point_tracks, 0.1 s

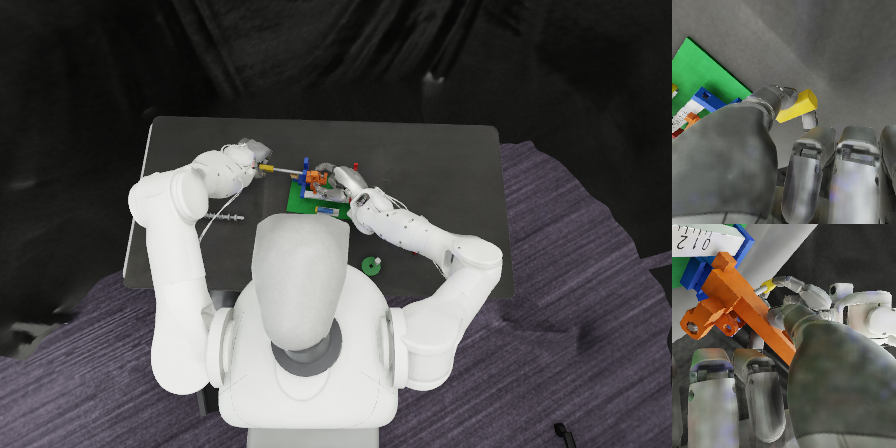R -63 -133 1229, -87 1 50, -14 96 -25, 13, tips -35 -88 193, -34 -107 192, -17 -77 100, 3 -78 93, 23 -84 83. L -227 -177 1282, -4 30 95, 8 -95 30, 14, tips -41 83 194, -41 107 195, -20 75 101, 1 77 96, 18 80 85. Camera 1240, 1 -30 -95
0: (350.4, 177.6, 1.169)
1: (316.1, 175.0, 1.233)
2: (314.5, 185.3, 1.225)
3: (-0.035, -0.088, 0.193)
4: (-0.034, -0.107, 0.192)
5: (-0.017, -0.077, 0.100)
6: (0.003, -0.078, 0.093)
7: (0.023, -0.084, 0.083)
10: (259.0, 150.0, 1.168)
11: (265.0, 163.0, 1.287)
12: (263.6, 172.9, 1.277)
13: (-0.041, 0.083, 0.194)
14: (-0.041, 0.107, 0.195)
15: (-0.020, 0.075, 0.101)
16: (0.001, 0.077, 0.096)
17: (0.018, 0.080, 0.085)

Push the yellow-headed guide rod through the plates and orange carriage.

0: (350.4, 177.6, 1.169)
1: (315.8, 177.0, 1.231)
2: (314.8, 183.2, 1.226)
3: (-0.036, -0.087, 0.193)
10: (260.7, 149.5, 1.169)
11: (266.1, 165.2, 1.286)
12: (265.3, 170.9, 1.280)
13: (-0.042, 0.083, 0.194)
14: (-0.041, 0.106, 0.195)
